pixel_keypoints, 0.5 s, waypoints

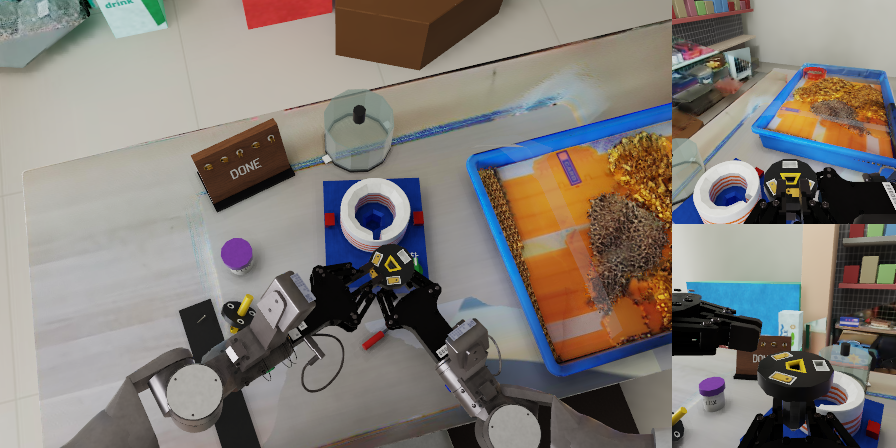R 73 70 873, -59 -76 28, 81 -54 21, 20. L 44 66 794, 80 -46 39, 58 76 -29, 12. Camera 985, 0 -36 -93

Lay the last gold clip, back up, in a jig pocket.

R605678500546580502556568498 L483625521562565521551543518
